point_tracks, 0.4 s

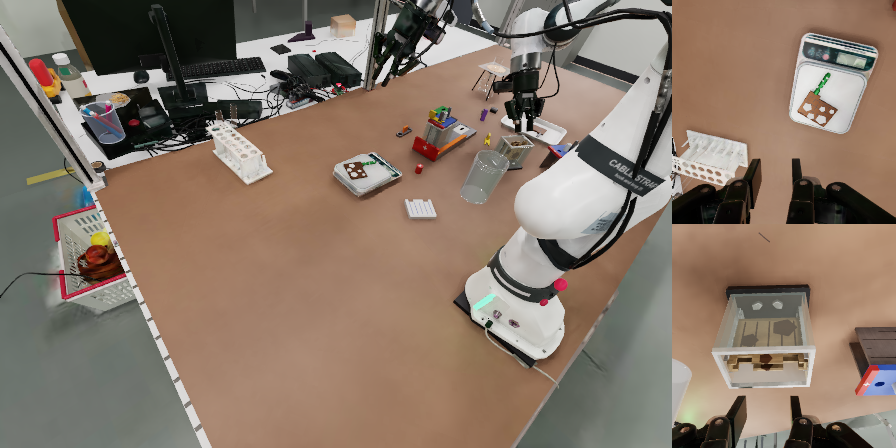R 636 -323 1058, 8 97 21, 97 -13 19, 41. L 121 -394 847, -44 67 60, 73 66 -20, 30. Camera 672, 8 -66 -75
0: (525.7, 90.5, 1.033)
1: (516.4, 128.8, 1.052)
2: (531.9, 127.6, 1.063)
10: (406.3, 32.5, 0.775)
11: (387.9, 83.6, 0.842)
12: (374.0, 73.3, 0.852)

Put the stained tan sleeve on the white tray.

0: (522.2, 96.4, 1.042)
1: (512.8, 134.3, 1.060)
2: (528.4, 133.2, 1.072)
10: (407.8, 31.1, 0.769)
11: (390.5, 83.2, 0.837)
12: (376.2, 73.1, 0.848)
